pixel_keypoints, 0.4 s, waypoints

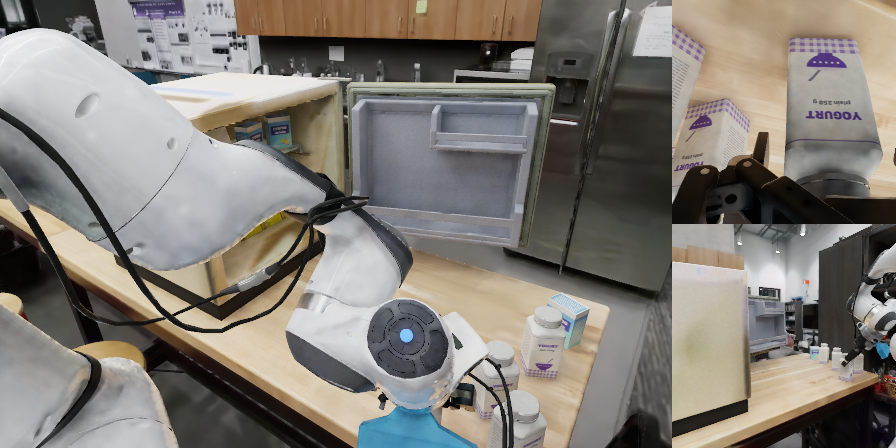R 132 265 671, 21 49 85, -95 -10 29, 88. Camera 622, -4 -90 -44

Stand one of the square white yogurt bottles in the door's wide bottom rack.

R585736503621768504554747501
